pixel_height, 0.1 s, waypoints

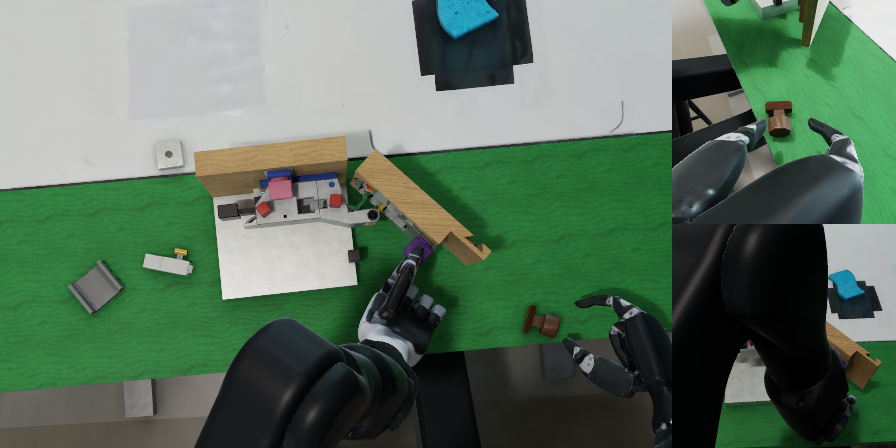R 290 1153 26, -72 63 28, 35 -1 93, 40, tips 6 92 173, 8 150 188, -6 94 121, -25 98 124, -43 98 120. L 95 1107 112, 39 5 92, -9 100 -1, 9, tips 5 120 162, 5 156 166, 14 113 108, 34 116 106, 51 119 104. Camera 1218, 0 99 13, 100 0 0

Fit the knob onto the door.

R575331053497498496507t500500500i500500500l500500500 L416251111500500500491t500499500i500500500
